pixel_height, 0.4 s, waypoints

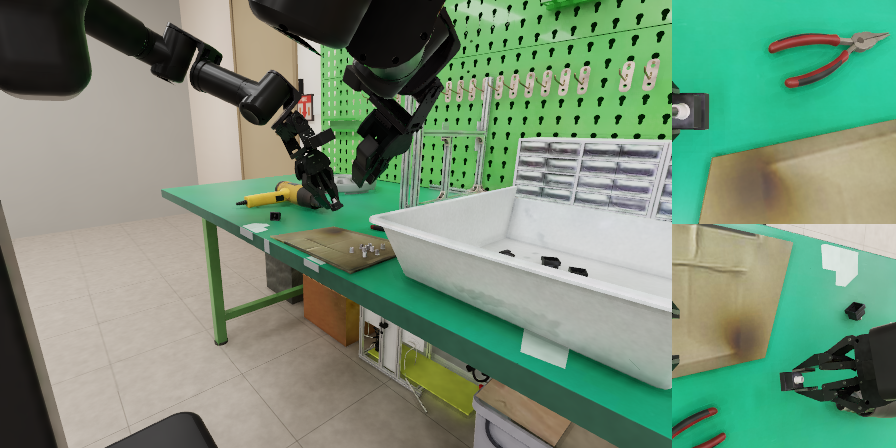R 57 101 711, -31 78 54, 76 -14 63, 23. L -13 195 908, 48 88 -5, -73 36 -58, 20. Camera 255, 0 27 96, 100 0 0

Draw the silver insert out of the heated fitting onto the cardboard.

R328186126518496511499 L321206071445512482480
